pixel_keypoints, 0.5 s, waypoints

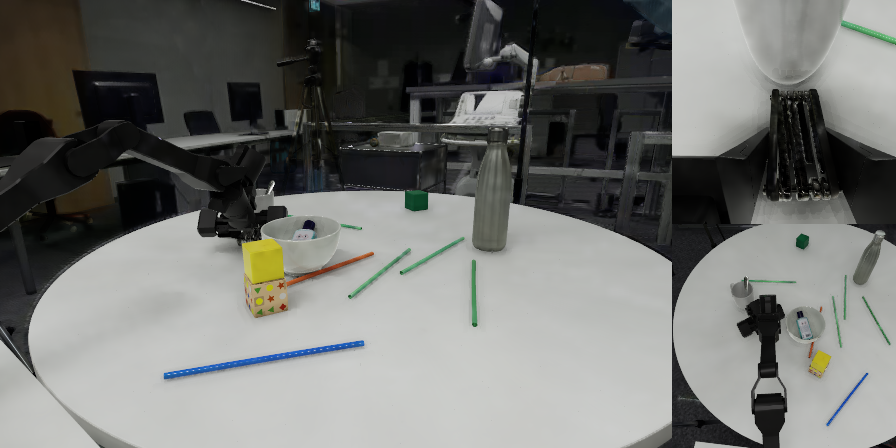R -194 28 965, 5 46 88, 100 -3 -4, 43. Camera 313, -3 -96 -28

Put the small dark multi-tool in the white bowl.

R397450476407493477416493479
